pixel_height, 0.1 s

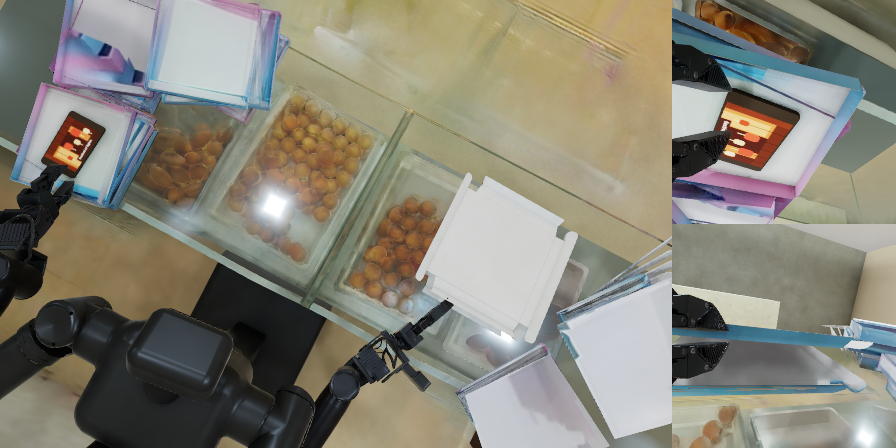R 301 1240 -162, 79 20 58, -5 97 -26, 12. L -704 1204 180, 0 76 65, 1 -65 76, 43. Camera 1325, 0 100 4, 100 0 0

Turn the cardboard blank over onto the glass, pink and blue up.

R447301099500517496501 L062176134499500500501
